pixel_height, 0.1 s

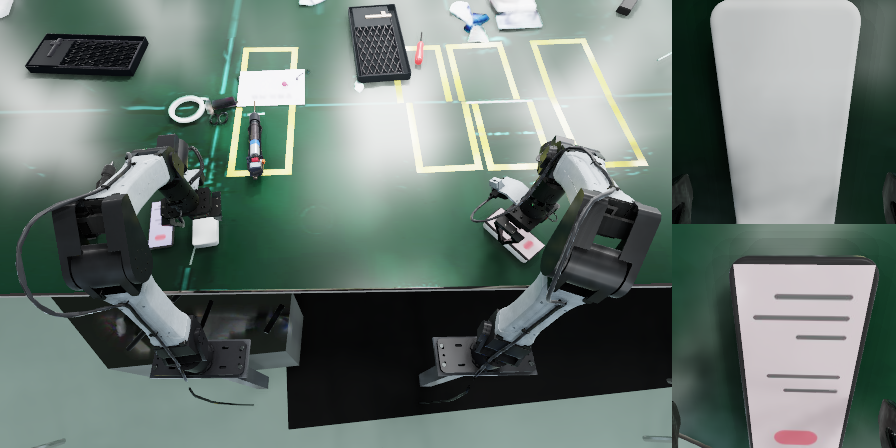R 409 788 394, -2 100 -6, 79 5 61, 98. L -357 800 434, 0 100 4, 99 -1 17, 92. Camera 848, -2 89 46, 100 2 0

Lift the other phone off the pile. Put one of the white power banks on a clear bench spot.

R514226047505501498500 L203219033503499501501
